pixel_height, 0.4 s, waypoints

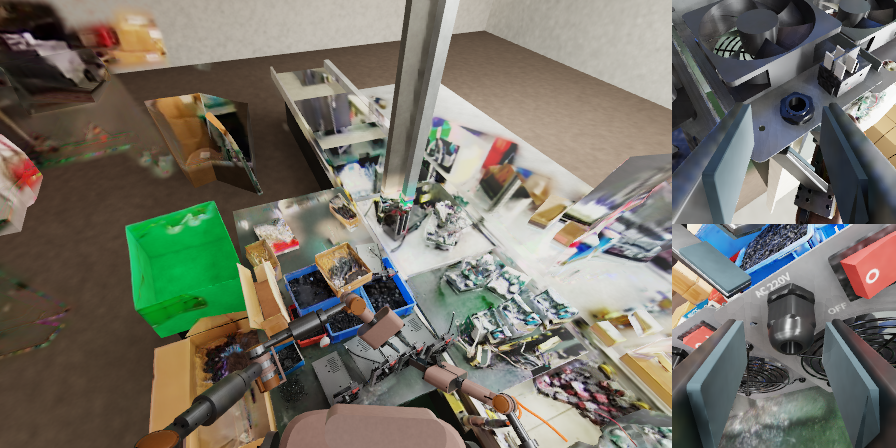R 289 1164 454, -70 41 59, 70 58 42, 35. L 238 1139 498, 68 69 -26, 73 -57 38, 32. Camera 1315, 0 71 70, 100 0 0

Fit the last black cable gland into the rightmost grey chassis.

R426365188500501500499 L371320222530541512502
